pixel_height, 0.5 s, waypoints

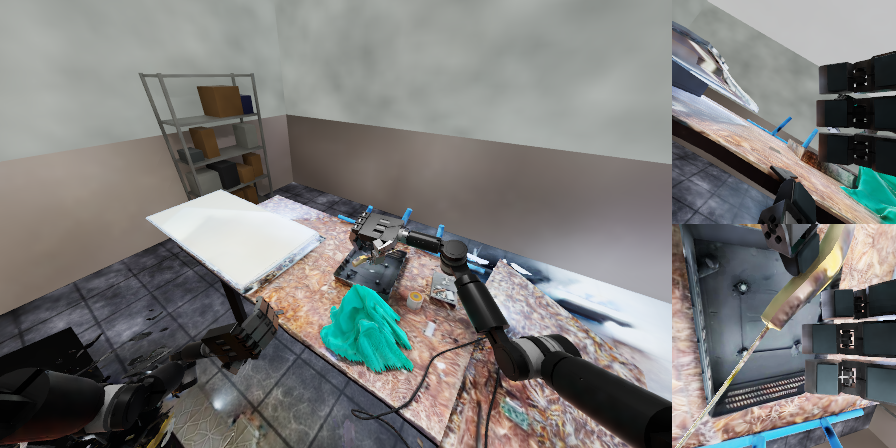R 119 562 636, 16 98 14, 32 8 -95, 13, tips -114 -69 128, -102 -102 121, -66 -104 119, -43 -121 112. L -208 661 445, 28 20 94, 39 -92 7, 33, tips -111 67 130, -102 104 129, -78 123 129, -55 142 122. Base. Camera 689, 0 55 83, 100 0 0

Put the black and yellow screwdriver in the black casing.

R359259076501496499498t500500500i500500500m500500500r500500500 L270319028500500500499t500500500i500500500r500500500 B500500502
